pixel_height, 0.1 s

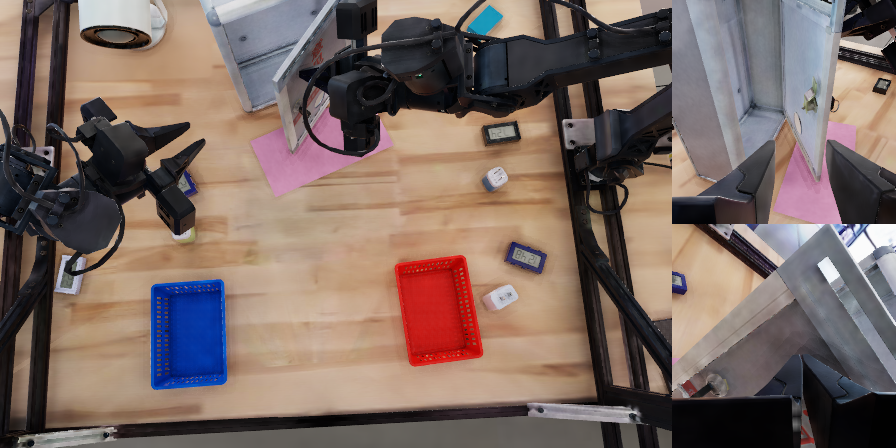R -34 627 332, -88 37 29, -6 -70 71, 0. L -187 634 247, 70 32 64, 67 2 -74, 26. Camera 848, 0 98 21, 100 0 0

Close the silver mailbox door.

R291060220505504500500 L189138214500500500501
